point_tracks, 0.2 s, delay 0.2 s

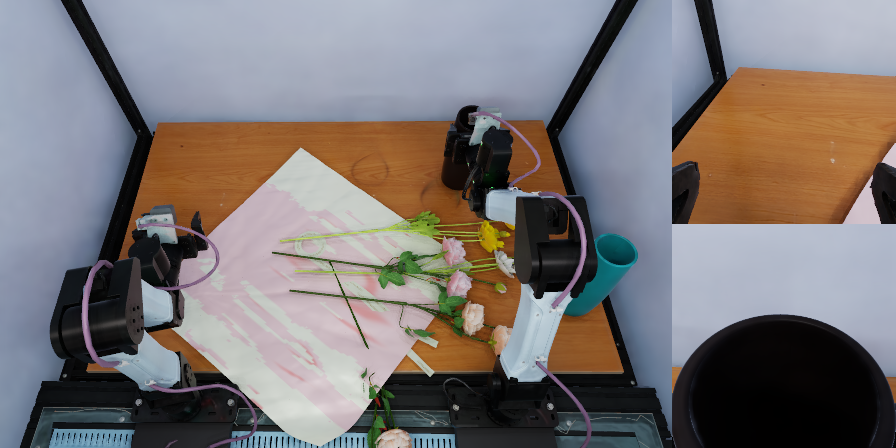R 311 -220 1050, 2 -74 68, 100 -2 -5, 82. L -350 -10 999, -8 -72 68, 100 -10 2, 88. Camera 959, -2 -53 -85
0: (481.7, 162.0, 0.969)
1: (449.0, 128.8, 1.053)
2: (494.1, 127.7, 1.048)
10: (166.2, 262.5, 0.917)
11: (200.5, 217.2, 1.000)
12: (150.9, 221.9, 0.998)

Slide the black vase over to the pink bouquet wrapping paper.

0: (443.5, 166.3, 0.942)
1: (405.4, 133.5, 1.014)
2: (443.5, 126.8, 1.022)
10: (166.2, 262.5, 0.917)
11: (200.5, 217.1, 1.000)
12: (150.9, 221.9, 0.998)
